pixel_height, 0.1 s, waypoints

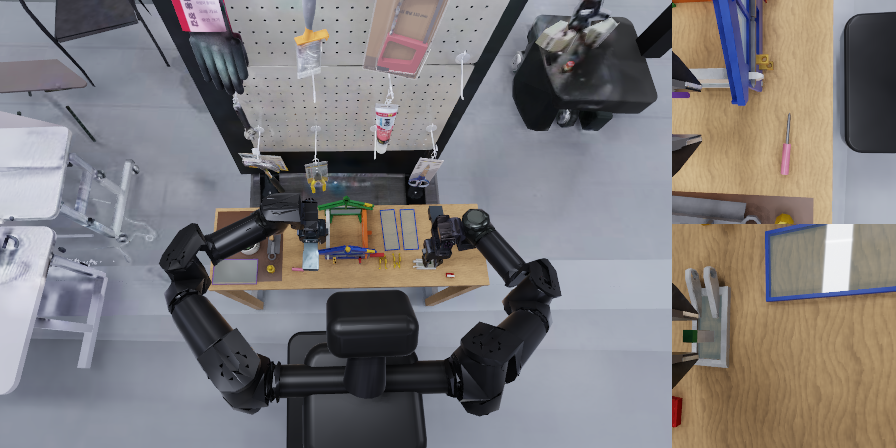R 332 1243 273, 1 97 -26, 100 -1 2, 25. L -71 1124 324, -1 100 0, -100 -1 -3, 33. Camera 1354, 0 95 32, 100 0 0

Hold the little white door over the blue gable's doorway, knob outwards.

R431263107500498501499 L314239230500499499501
